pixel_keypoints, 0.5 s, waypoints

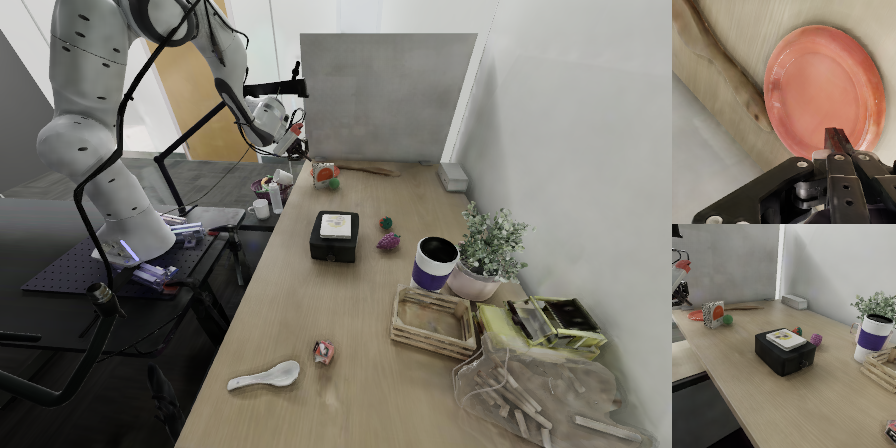R -124 -299 1115, 64 42 64, -69 68 25, 0. Camera 539, 0 -78 -62

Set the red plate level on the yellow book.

R459383526480404523477409523
